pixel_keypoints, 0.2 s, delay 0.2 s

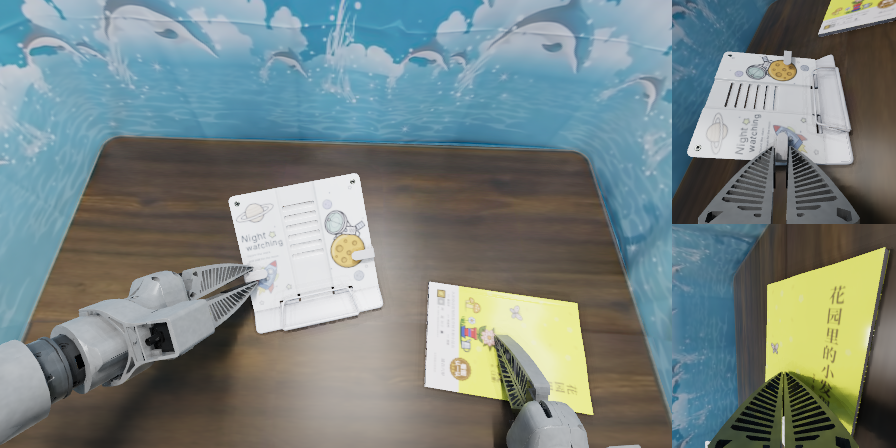R 259 183 511, 3 -54 84, -1 84 54, 0. L -142 85 517, 45 -18 87, 24 97 8, 16. Camera 563, -1 -43 -90

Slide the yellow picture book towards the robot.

R699793519664669515662681515 L340628529413601510408572515
